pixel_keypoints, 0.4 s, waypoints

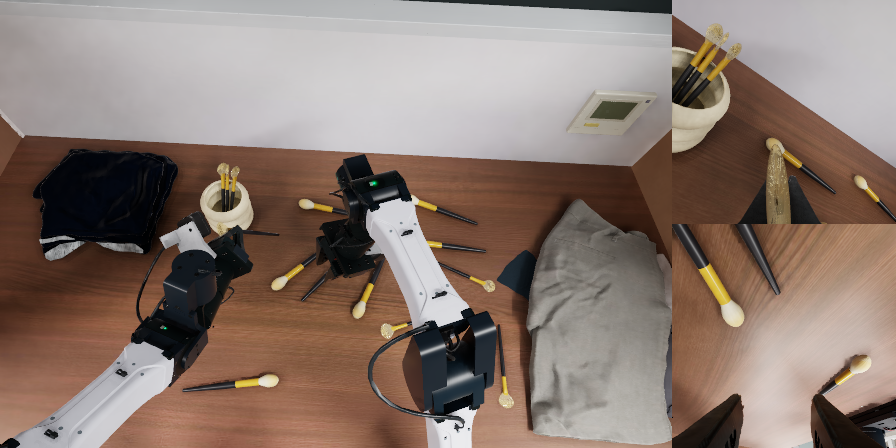R -16 83 800, -43 54 72, 43 83 -36, 33. L -182 16 779, 16 -66 74, 80 -35 -49, 6. Camera 903, 2 -47 -88

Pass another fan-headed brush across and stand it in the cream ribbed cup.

R569552510538574525551615519 L343462461381423493370424483
